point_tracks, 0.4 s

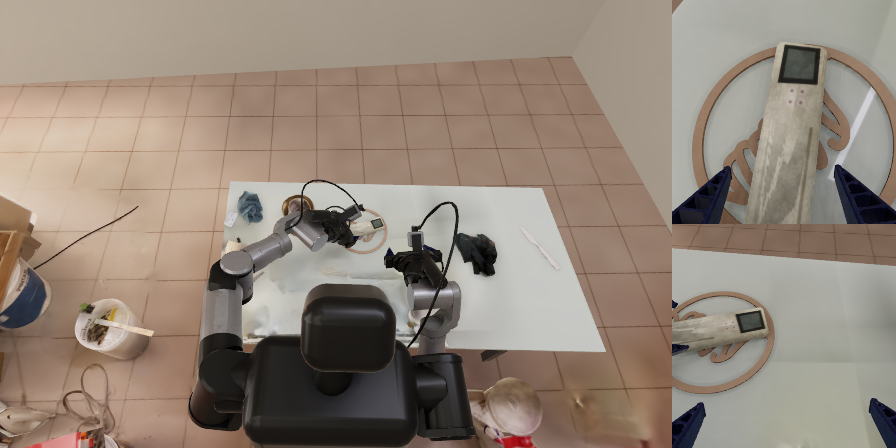R 220 73 1260, -10 -43 90, 99 -11 6, 103. L 58 15 1409, 56 -3 83, 48 83 -29, 69. Camera 1286, 2 -49 -87
0: (417.5, 267.6, 1.152)
1: (387.0, 249.6, 1.256)
2: (425.9, 245.3, 1.264)
10: (333.3, 229.9, 1.309)
11: (359.0, 239.1, 1.396)
12: (346.4, 217.9, 1.422)

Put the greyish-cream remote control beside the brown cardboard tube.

10: (334.7, 231.0, 1.326)
11: (360.0, 239.8, 1.413)
12: (347.2, 219.0, 1.439)
